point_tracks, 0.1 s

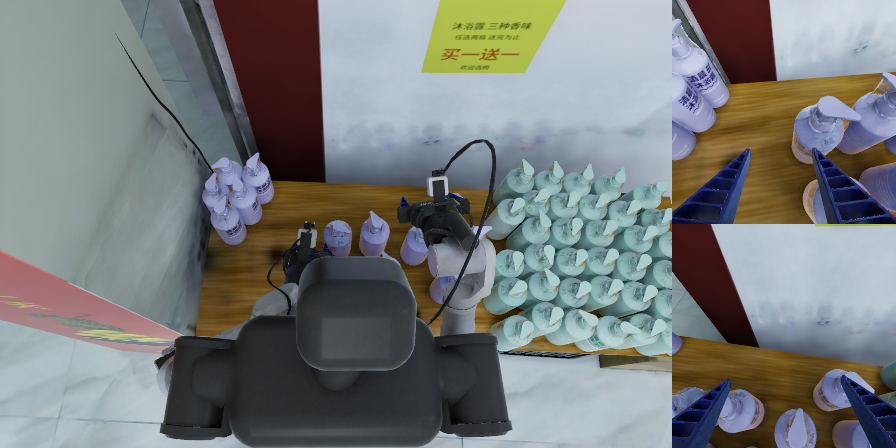R 219 -70 1218, -13 -54 83, 99 -14 6, 103. L -61 50 1293, 8 -53 85, 99 11 -3, 60. Camera 1474, 0 -34 -94
0: (439.4, 221.7, 1.118)
1: (400.3, 199.2, 1.214)
2: (449.0, 192.2, 1.221)
10: (306.6, 270.7, 1.191)
11: (327.8, 244.7, 1.291)
12: (297.7, 241.3, 1.294)

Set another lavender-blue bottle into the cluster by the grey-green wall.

10: (312.4, 272.6, 1.190)
11: (336.0, 247.4, 1.288)
12: (305.0, 242.2, 1.293)
